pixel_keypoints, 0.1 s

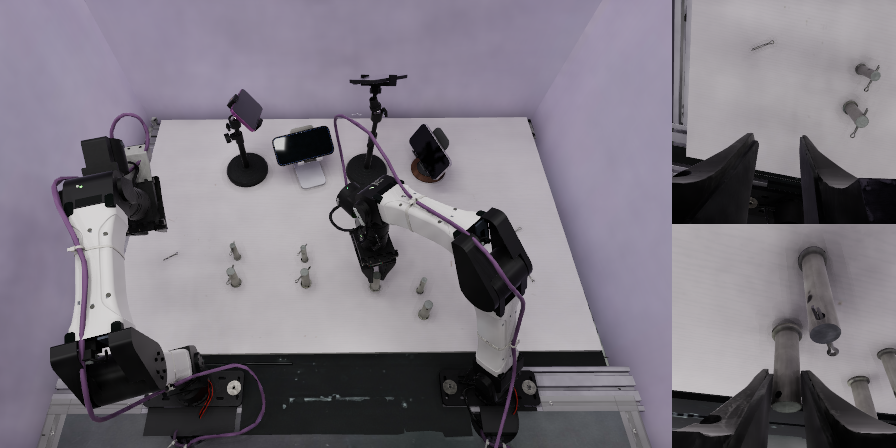R 89 113 988, 1 54 84, 97 -21 12, 19. L -360 3 863, -11 4 99, 98 -18 11, 30. Camera 960, 0 -52 -85

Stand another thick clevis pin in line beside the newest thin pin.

R542534507534573508542571505 L298499500333499500304506500
